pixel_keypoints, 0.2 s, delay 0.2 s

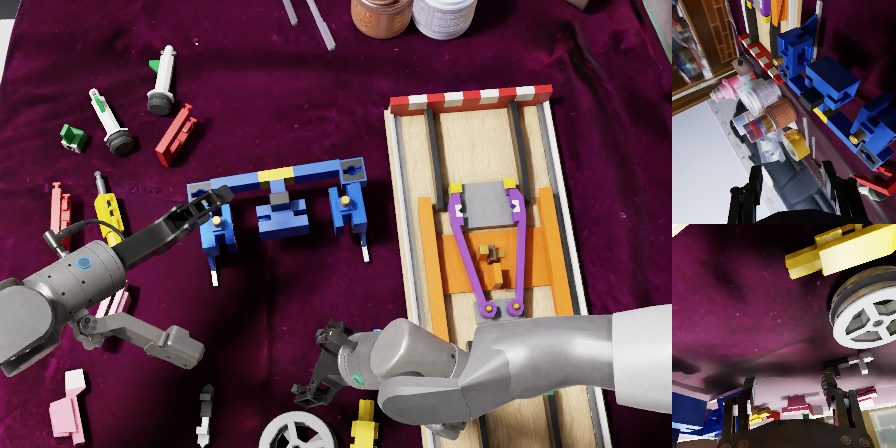R -26 162 1030, -41 15 90, -40 86 -32, 62. L -140 -19 991, 65 -45 61, -50 36 79, 57. Camera 1113, 0 -32 -95

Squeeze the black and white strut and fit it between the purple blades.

R485732498450684496429792494 L258506496328465505363428507
